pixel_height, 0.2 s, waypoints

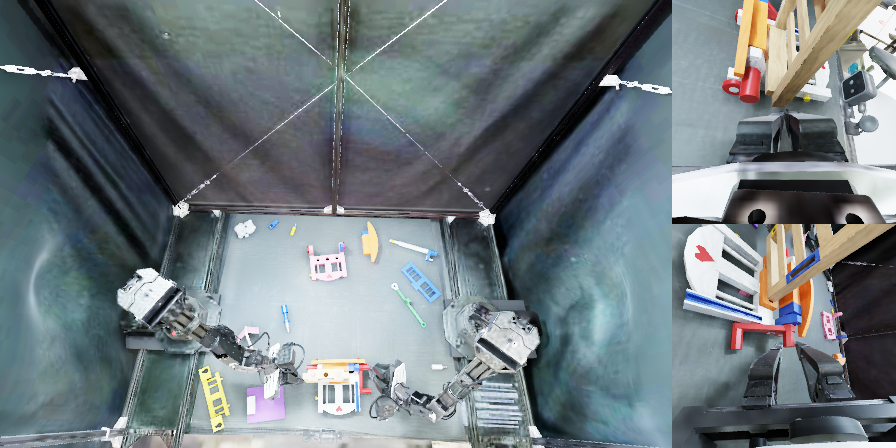R 135 1163 125, -71 49 50, -2 -73 68, 18. L -80 1163 89, 76 61 -22, 1 -35 -94, 0. Camera 1215, 2 88 47, 100 -2 0

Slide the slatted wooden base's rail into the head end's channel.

R371368052500500500482 L306380053500500498500
